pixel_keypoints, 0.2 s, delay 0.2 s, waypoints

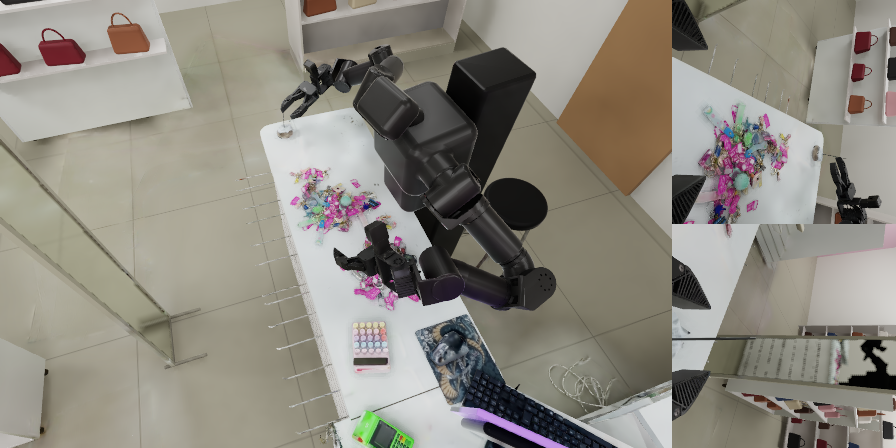R -206 -469 1687, -67 73 -16, -72 -58 39, 54. L 36 48 1152, -49 -31 81, 83 -46 32, 102. Camera 1226, 0 -56 -83

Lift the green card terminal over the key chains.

R474295490465333485445314496 L535548500530509501494541499
